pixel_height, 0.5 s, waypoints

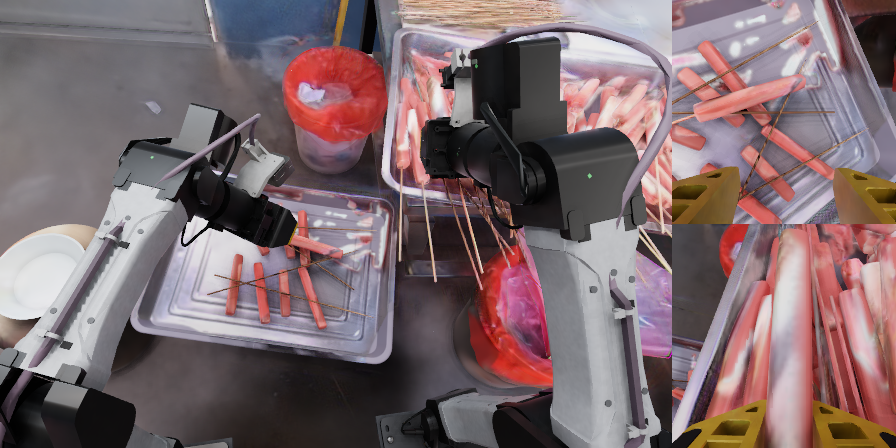R 166 410 355, -6 69 72, 100 0 8, 17. L -57 579 315, 55 82 18, 75 -39 -53, 46. Camera 996, 6 87 49, 100 -6 0

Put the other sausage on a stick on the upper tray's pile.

R442147572497500500498 L315232349523614549486
